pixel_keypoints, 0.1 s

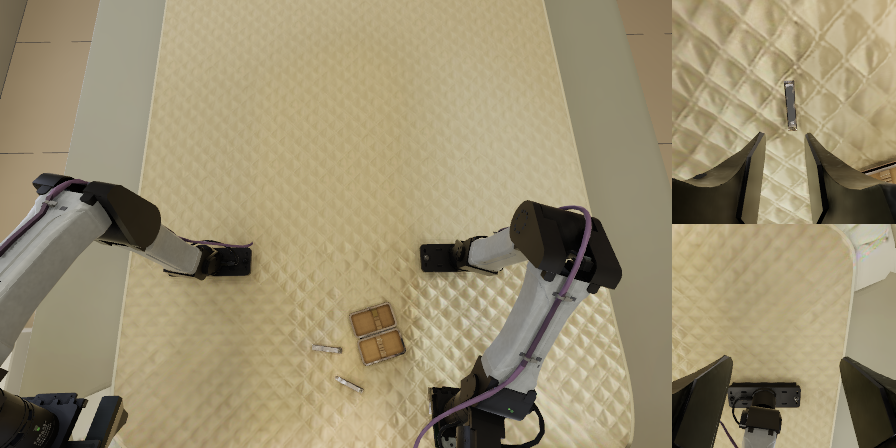R -351 281 475, -1 69 73, -100 2 -3, 87. L 225 384 708, -5 66 75, -99 -11 3, 32. Camera 852, 0 -26 -97

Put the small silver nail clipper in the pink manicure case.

L621749514592773509617776509
